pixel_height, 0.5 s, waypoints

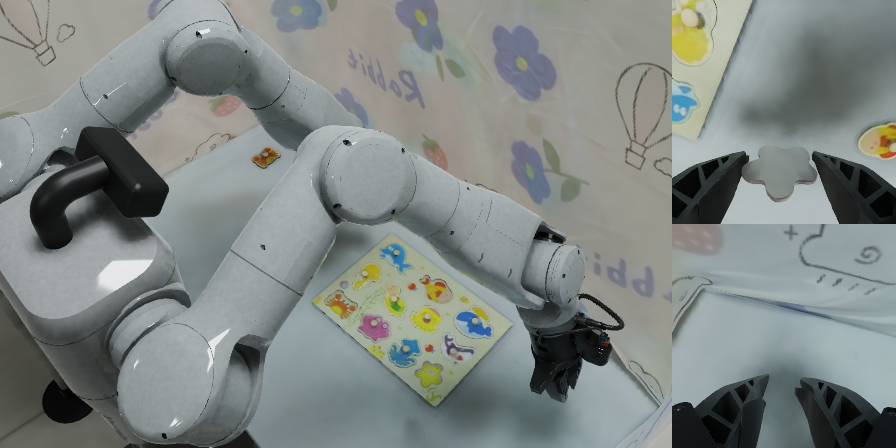R 344 985 451, 33 91 -26, -60 -1 -80, 26. L 13 1049 844, 7 97 22, -96 0 28, 50. Camera 1112, 0 79 62, 100 0 0

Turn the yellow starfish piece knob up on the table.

R564387128500500500501 L354204050525529489493
